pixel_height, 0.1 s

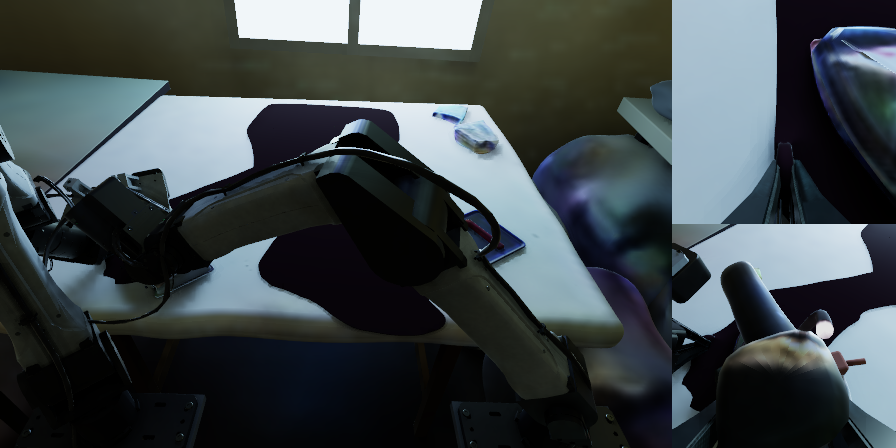R -269 427 484, -32 47 82, 92 -5 39, 48. L -411 522 538, 13 77 62, 98 -1 -19, 9. Camera 542, 2 64 77, 100 -2 0

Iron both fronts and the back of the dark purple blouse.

R202218099508513491460 L109249019500500500491
